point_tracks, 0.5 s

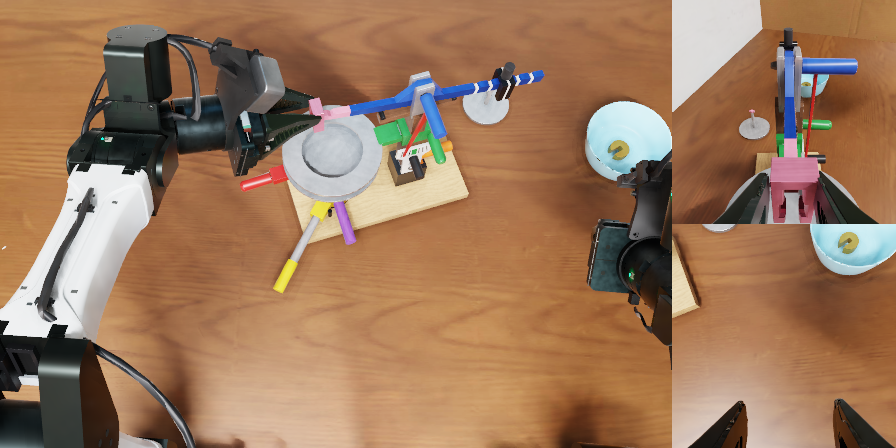R 308 16 734, 5 -26 96, 100 9 -3, 38. L -32 -121 723, 93 -16 34, 27 91 -31, 20. Camera 898, 0 -33 -94
0: (661.1, 274.8, 0.618)
1: (588.9, 236.3, 0.735)
2: (641.5, 240.8, 0.733)
10: (196.6, 125.4, 0.682)
11: (311.6, 128.9, 0.716)
12: (302.1, 97.3, 0.729)

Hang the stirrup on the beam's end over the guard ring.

0: (661.1, 275.0, 0.619)
1: (588.7, 236.5, 0.735)
2: (641.7, 241.0, 0.734)
10: (201.7, 124.7, 0.685)
11: (313.5, 120.5, 0.723)
12: (308.6, 104.6, 0.729)
